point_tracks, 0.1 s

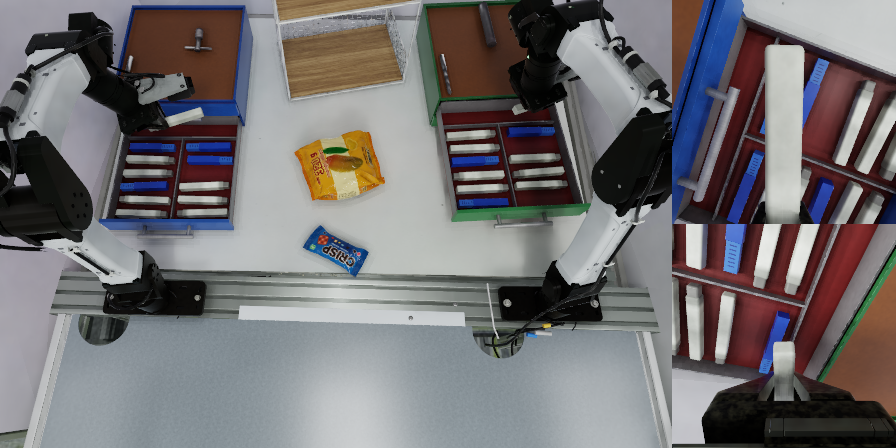R 397 -246 869, 28 21 94, -33 -89 30, 15. L -351 -206 857, 29 18 94, 34 90 -28, 15. Camera 898, 0 -35 -94
0: (540.2, 71.5, 0.756)
1: (534.5, 110.5, 0.864)
2: (526.3, 96.5, 0.874)
10: (115.9, 94.1, 0.744)
11: (164.0, 129.3, 0.852)
12: (159.9, 114.8, 0.862)

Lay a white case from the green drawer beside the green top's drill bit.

0: (525.3, 65.2, 0.761)
1: (518.3, 98.9, 0.873)
2: (511.5, 92.3, 0.879)
10: (106.4, 81.4, 0.750)
11: (154.1, 112.8, 0.862)
12: (149.7, 106.0, 0.867)
